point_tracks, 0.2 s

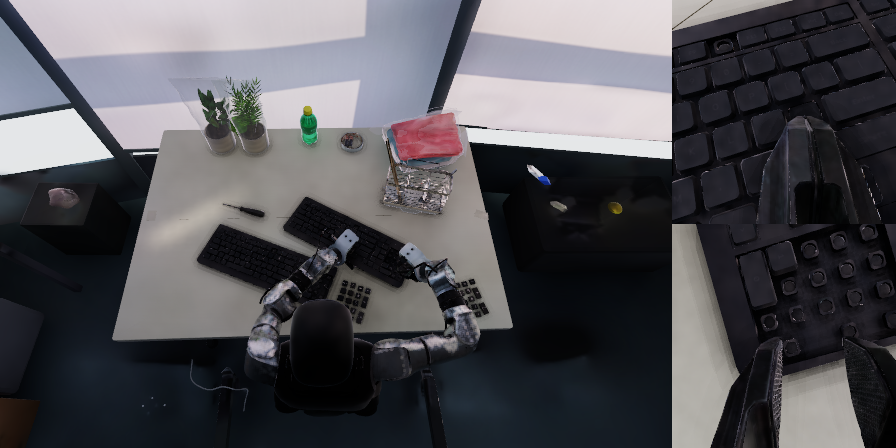R 212 142 1145, -40 7 91, 70 -62 35, 30. L 62 72 1213, 59 -23 78, 68 66 -32, 0. Camera 1129, 1 -46 -89
0: (429.9, 272.1, 1.036)
1: (400.0, 275.5, 1.136)
2: (410.2, 264.7, 1.154)
10: (333.2, 257.1, 1.120)
11: (357.1, 248.1, 1.210)
12: (352.8, 244.0, 1.216)

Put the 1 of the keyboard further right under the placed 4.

0: (419.3, 264.0, 1.047)
1: (390.5, 271.1, 1.145)
2: (399.1, 259.1, 1.164)
10: (330.4, 261.1, 1.131)
11: (352.7, 254.0, 1.227)
12: (348.4, 250.0, 1.233)
